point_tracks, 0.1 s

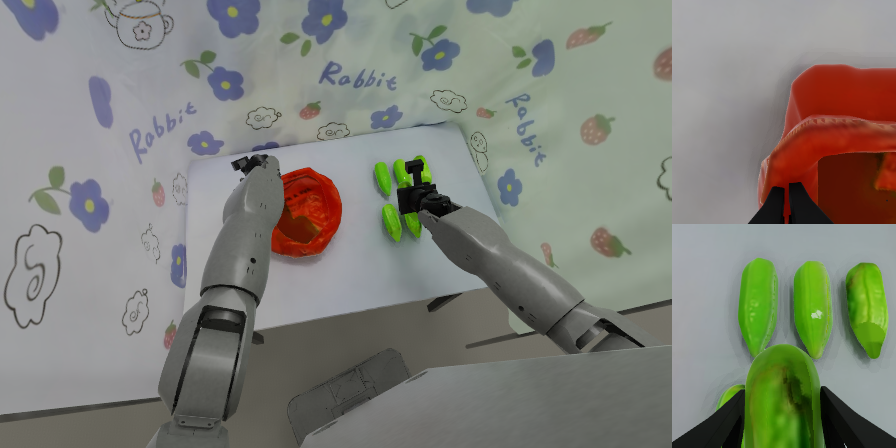R 208 -92 966, -12 -30 95, 98 -21 6, 46. L -228 -58 938, -30 27 91, 80 -45 40, 2. Base. Head -26 65. Camera 954, 0 -42 -91
0: (422.5, 202.4, 0.852)
1: (396.5, 194.7, 0.964)
2: (418.3, 190.2, 0.968)
10: (259.0, 187.6, 0.828)
11: (258.7, 201.8, 0.942)
12: (251.7, 205.1, 0.933)
base: (0.000, 0.000, 0.000)
head: (-0.446, 1.140)

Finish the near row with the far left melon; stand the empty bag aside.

0: (430.0, 203.0, 0.857)
1: (405.6, 195.6, 0.971)
2: (425.5, 191.5, 0.972)
10: (246.0, 185.9, 0.824)
11: (246.6, 200.5, 0.937)
12: (240.3, 203.6, 0.929)
head: (-0.446, 1.139)
